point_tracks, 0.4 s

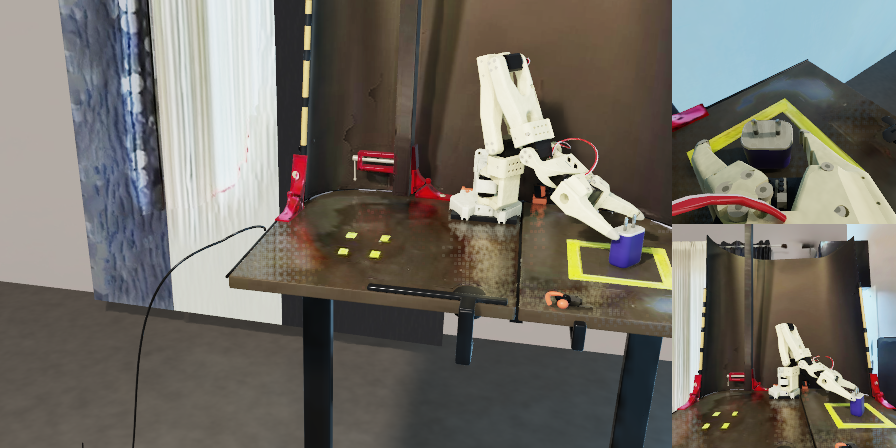R 371 7 1011, 52 70 -49, -80 19 -57, 70. Camera 414, 1 -93 -36
0: (557.4, 169.2, 1.070)
1: (637.5, 223.2, 1.036)
2: (597.4, 236.5, 0.985)

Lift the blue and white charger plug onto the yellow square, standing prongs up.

0: (553.0, 136.8, 1.058)
1: (630.0, 195.2, 1.031)
2: (588.1, 207.3, 0.979)
